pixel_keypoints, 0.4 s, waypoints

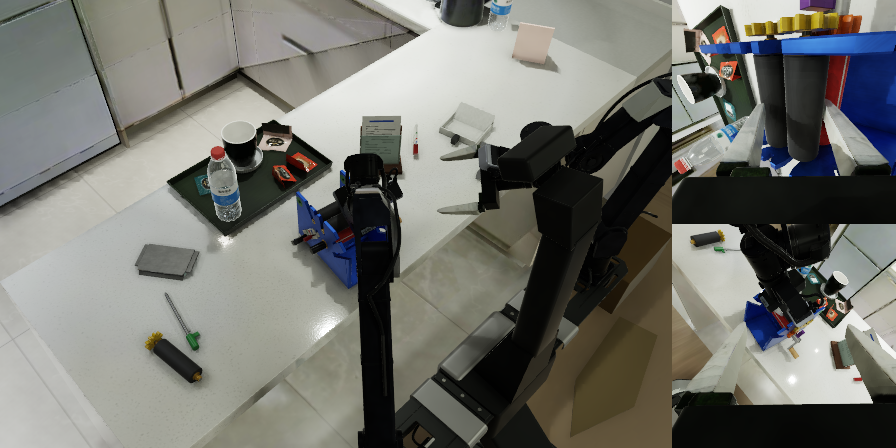R 210 -77 1216, -93 9 37, 3 -95 31, 98. L 26 -24 1381, -18 9 98, 47 88 1, 56. Camera 1148, 0 -66 -75

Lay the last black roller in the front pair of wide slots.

R671429500609485499607397501 L531467451527504455508452455
